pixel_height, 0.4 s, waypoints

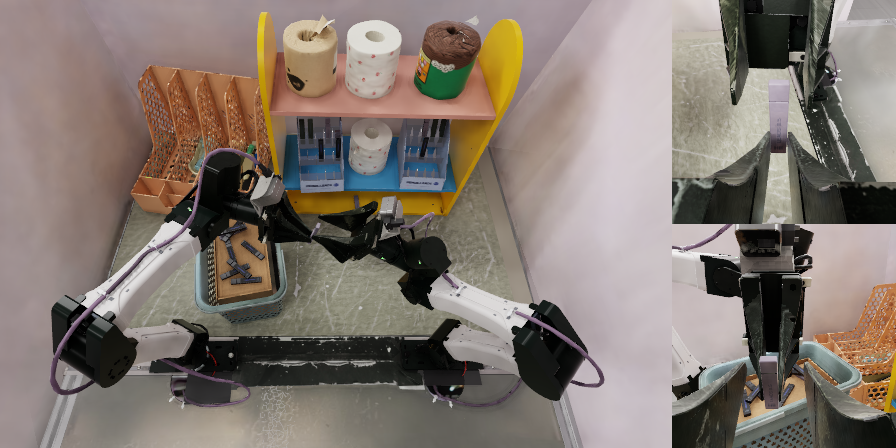R -6 618 359, -88 -43 22, 22 6 97, 46. L -38 649 360, 97 10 -22, -21 -6 -98, 13. Camera 951, 3 86 51, 100 -3 0

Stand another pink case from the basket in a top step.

R321228333501500499500 L307234302500500500487
